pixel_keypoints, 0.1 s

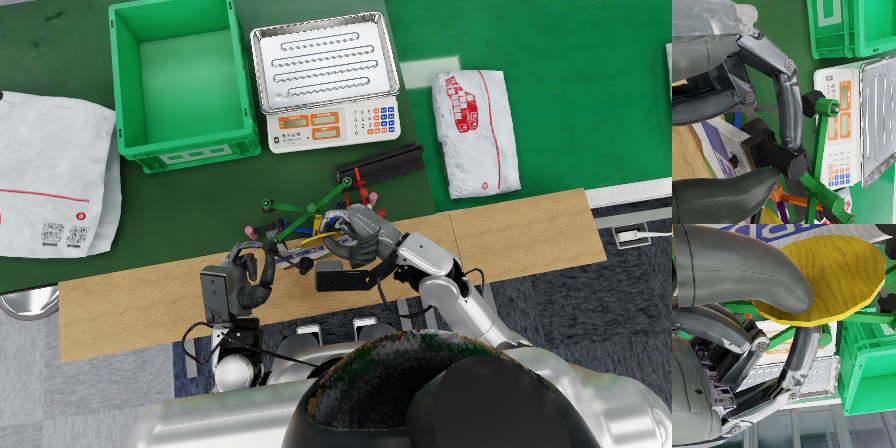R -24 23 736, -68 23 70, -27 -96 6, 3, tips 60 147 90, 64 134 128, 26 100 80, 23 99 84, 8 124 87. L -124 44 737, 70 -70 16, 69 60 -40, 12, tips 37 -138 101, 22 -133 143, -11 -109 87, -17 -111 85, -26 -133 88. Camera 1008, 0 -22 -98

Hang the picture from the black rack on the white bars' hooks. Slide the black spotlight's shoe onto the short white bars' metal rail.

R536496500489527500485512500t500500500i500500500r500500500l500500500 L384609501437541504429530497t500500500m500500500
